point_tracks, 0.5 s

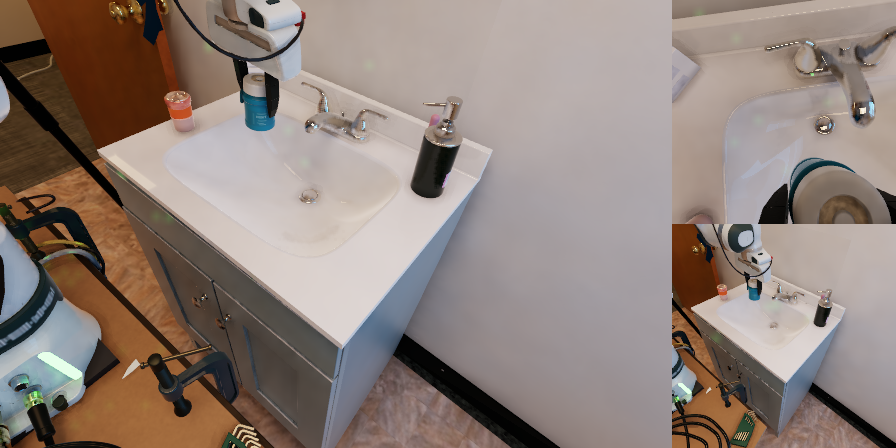R -144 -229 683, -4 64 77, 73 54 -41, 63. Camera 432, 7 -70 -71
0: (250.8, 37.1, 0.591)
1: (245.9, 94.1, 0.700)
2: (274.4, 112.0, 0.666)

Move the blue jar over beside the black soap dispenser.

0: (316.9, 64.5, 0.514)
1: (313.7, 128.7, 0.617)
2: (330.3, 139.5, 0.597)
